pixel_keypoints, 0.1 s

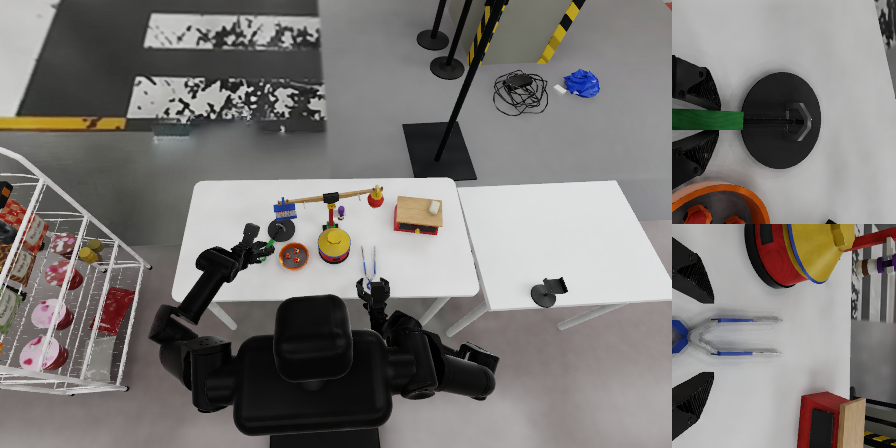R 145 222 1426, -2 -51 86, 100 -2 1, 65. L -291 94 1506, 29 -15 94, 89 40 -21, 18. Camera 1395, 1 -49 -87

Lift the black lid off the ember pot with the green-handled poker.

R539612500524582500547581500 L419545506435536507431534504
